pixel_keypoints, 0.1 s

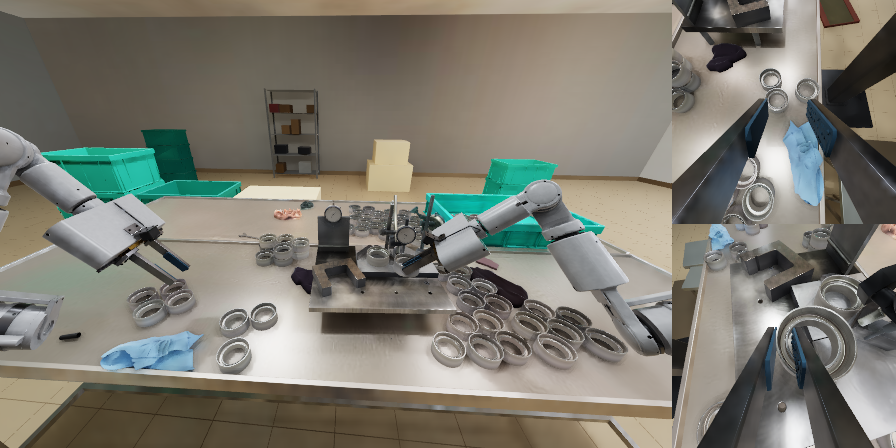R 191 114 596, -70 55 46, 26 -40 88, 14. L -350 105 492, 62 71 35, 1 44 -90, 39. Base. Camera 512, 1 -90 -43

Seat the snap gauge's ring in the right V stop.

R639534496594569521594563499 L289515500333582507348560495 B500500499
